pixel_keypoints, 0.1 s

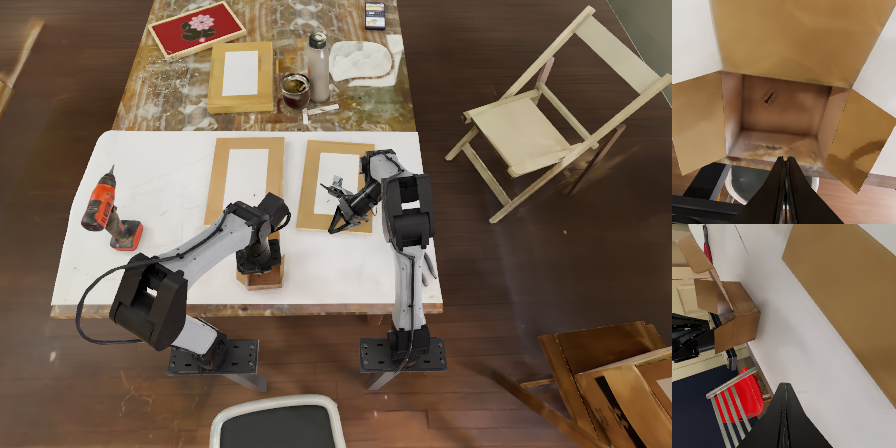R -8 14 1050, -71 63 30, 47 12 87, 0. L -185 114 975, -4 50 87, 98 -16 14, 3. Camera 1002, 2 -47 -88

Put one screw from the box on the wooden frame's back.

L420531486432559489425561491
